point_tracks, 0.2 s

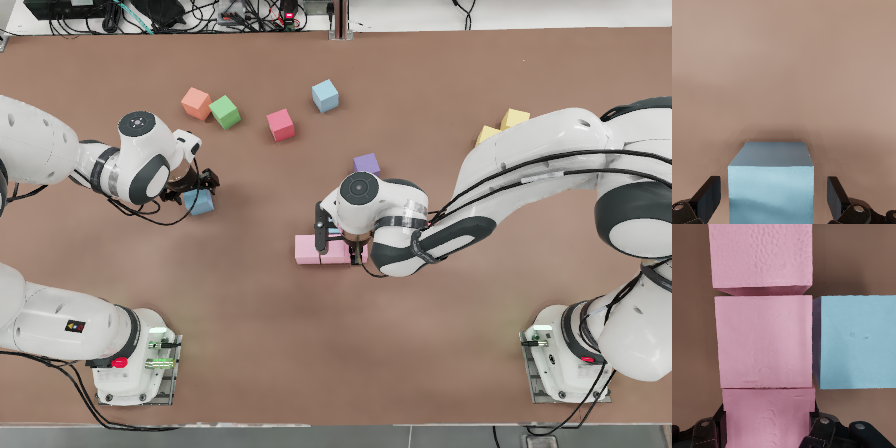R 50 61 1046, 2 37 93, -2 -93 37, 57. L -382 -73 1102, 1 35 94, 95 -29 10, 86. Camera 1039, -1 -35 -94
0: (356.5, 231.1, 0.934)
1: (355.7, 261.2, 1.032)
2: (354.7, 233.4, 1.060)
10: (181.6, 177.5, 0.990)
11: (216.5, 192.1, 1.107)
12: (178.7, 203.0, 1.097)

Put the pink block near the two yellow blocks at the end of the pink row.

0: (357.3, 231.4, 0.934)
1: (356.6, 267.0, 1.026)
2: (355.2, 228.5, 1.065)
10: (181.1, 177.5, 0.987)
11: (209.0, 194.5, 1.103)
12: (185.5, 201.3, 1.096)
